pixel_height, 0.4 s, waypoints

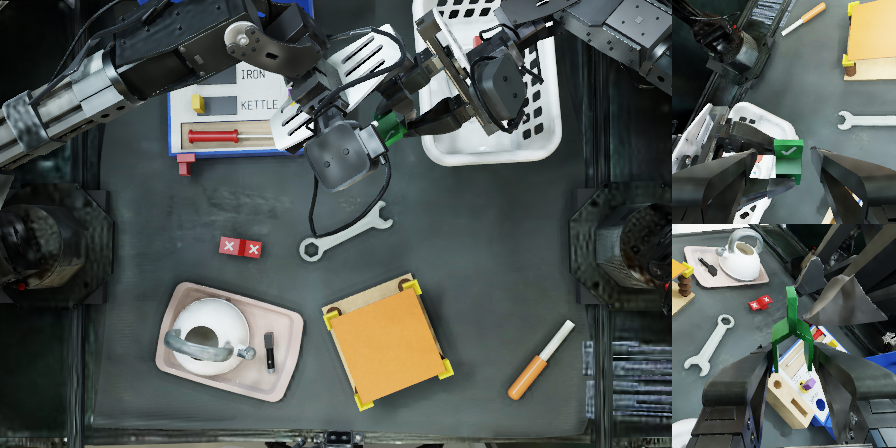R 63 600 148, -79 41 -46, -61 -46 64, 31. L 51 556 127, 59 77 -24, -77 44 -46, 45. Camera 857, -1 100 4, 100 1 0

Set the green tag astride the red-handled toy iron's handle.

R394120257500500500469 L389134284499500504501
